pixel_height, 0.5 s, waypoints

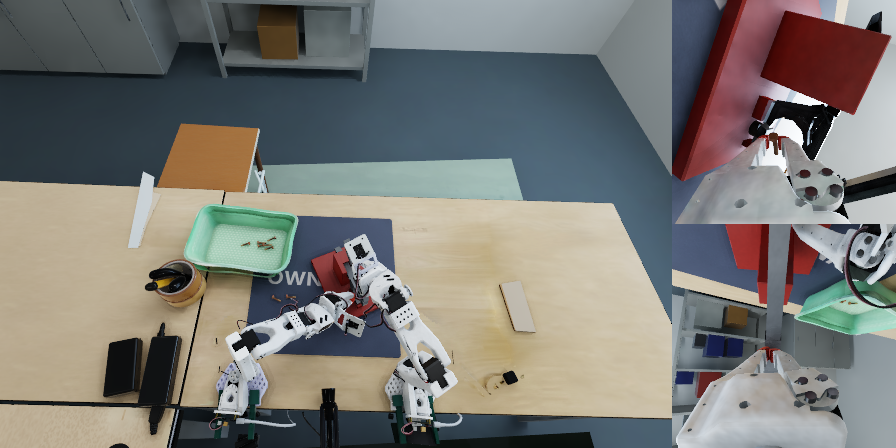R 51 693 315, -39 58 72, -87 3 -50, 0. L 57 813 290, 73 44 52, 17 -85 49, 8. Camera 871, 2 85 52, 100 -2 0

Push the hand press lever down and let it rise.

R354265203500500500500 L343296062502499499492
